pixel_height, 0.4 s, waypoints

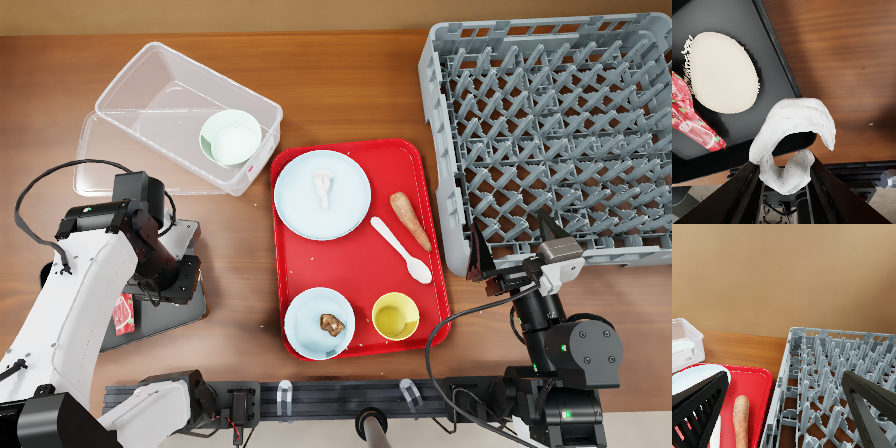R 243 567 180, -20 -1 98, 98 -2 20, 94. L -254 693 105, -3 99 -14, 100 2 -10, 33. Camera 789, 0 95 30, 100 0 0

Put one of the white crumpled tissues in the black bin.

R509224222500500500500 L176307059498474498497
